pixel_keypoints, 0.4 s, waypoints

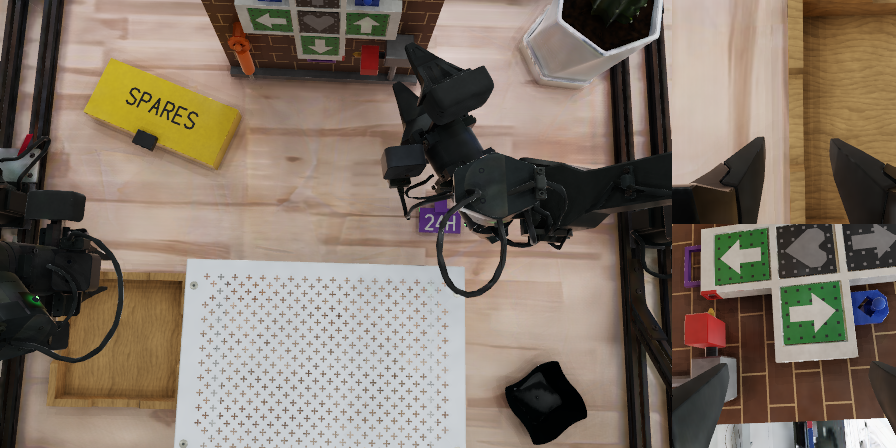R 82 -172 583, -46 -87 20, 5 -24 -97, 74. L -309 66 672, 33 14 94, -3 99 -14, 32. Camera 742, 0 -14 -99

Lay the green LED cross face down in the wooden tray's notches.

R612399494565282487576221472 L183567500264607499267542500
